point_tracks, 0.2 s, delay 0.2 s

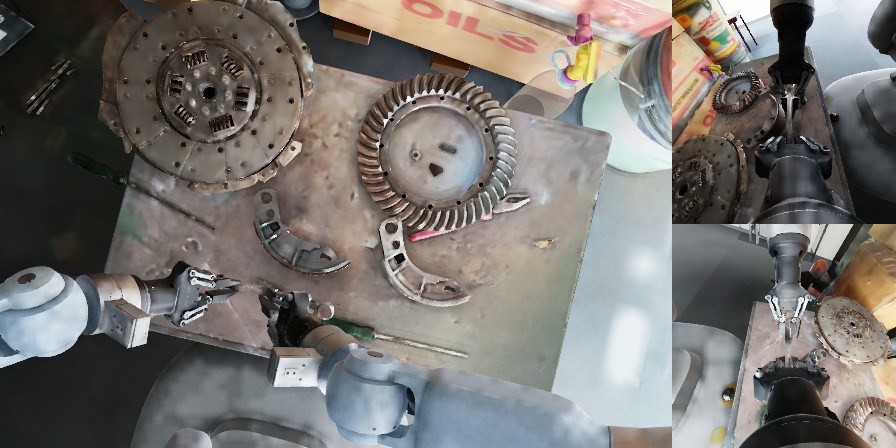R -114 110 873, -50 -29 81, 24 -95 -20, 14. L -160 99 875, 62 -1 79, -24 95 20, 14. Camera 995, -1 -6 -100
0: (297.8, 327.7, 0.776)
1: (261.5, 303.8, 0.876)
2: (266.1, 283.8, 0.870)
10: (170.3, 295.2, 0.780)
11: (232.8, 296.4, 0.878)
12: (237.1, 276.4, 0.871)

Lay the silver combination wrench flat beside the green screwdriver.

0: (298.7, 325.7, 0.776)
1: (263.5, 297.7, 0.876)
2: (266.2, 286.0, 0.872)
10: (170.2, 295.3, 0.781)
11: (231.3, 303.2, 0.881)
12: (238.4, 269.8, 0.870)
